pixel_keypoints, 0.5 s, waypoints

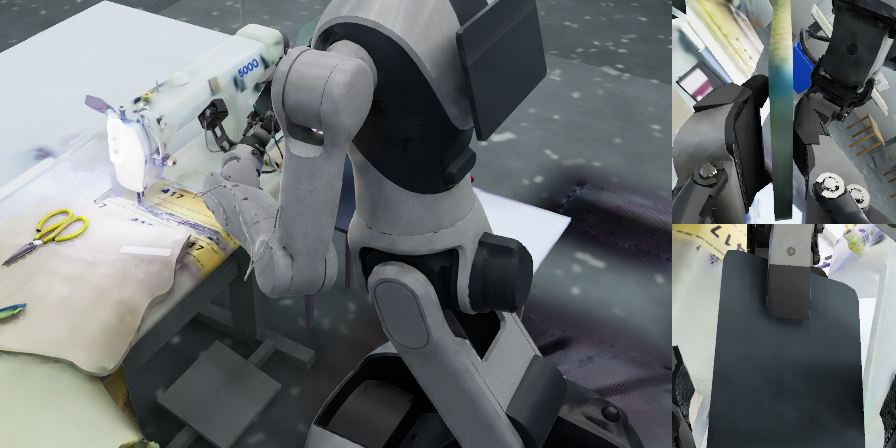R -124 -258 1774, -61 76 -23, -66 -65 -39, 102. L -140 -232 1761, 24 -67 70, 59 -47 -66, 9. Camera 1353, 0 -79 -62

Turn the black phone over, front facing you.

R494236497479328498439263497 L416388500437332502432340498
